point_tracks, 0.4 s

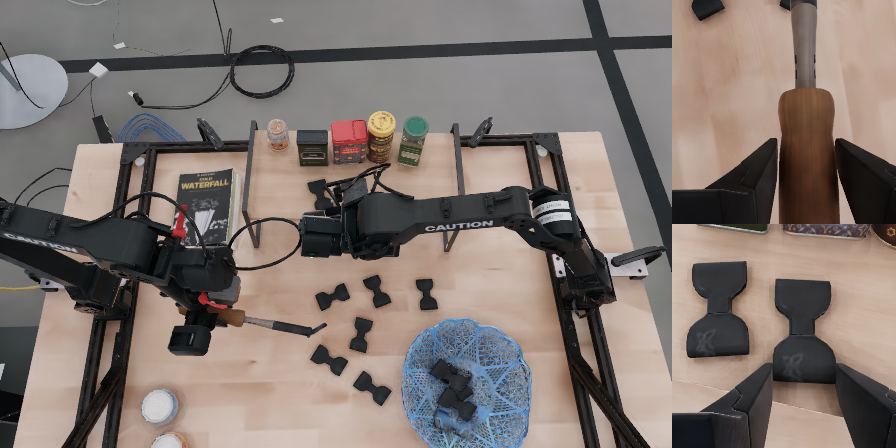R 29 -22 973, -11 -27 96, 98 -18 6, 32. L -192 154 896, 34 52 78, -12 85 -51, 30. Camera 1033, 0 -42 -91
0: (362.3, 230.7, 0.859)
1: (338.1, 214.7, 0.972)
2: (365.6, 209.7, 0.975)
10: (183.7, 283.9, 0.803)
11: (220.2, 328.3, 0.883)
12: (227.1, 300.9, 0.909)

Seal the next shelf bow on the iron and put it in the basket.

0: (369.2, 235.1, 0.830)
1: (344.1, 218.6, 0.943)
2: (366.1, 213.4, 0.946)
10: (183.7, 283.9, 0.803)
11: (222.3, 320.0, 0.891)
12: (225.1, 309.0, 0.902)
